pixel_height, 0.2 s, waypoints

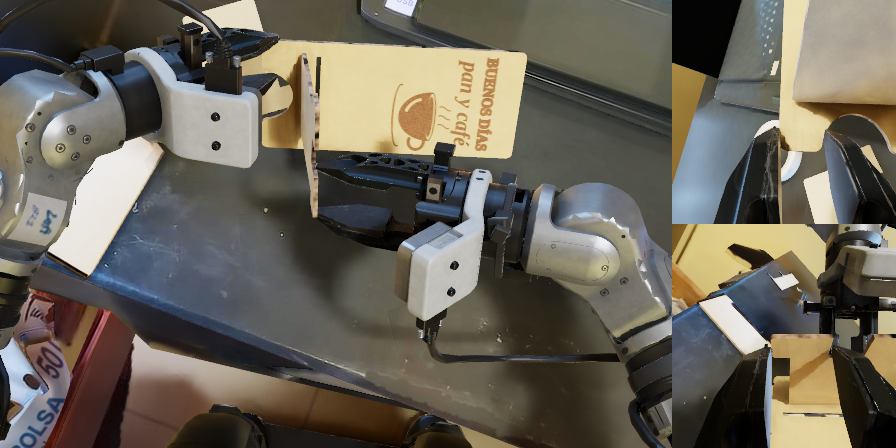R -3 698 128, -96 18 20, 3 -68 73, 32. L -52 725 230, 74 53 41, -3 64 -77, 23. Camera 881, 0 99 15, 100 0 0

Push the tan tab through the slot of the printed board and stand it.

R332199186499500500468 L262059155500500500477
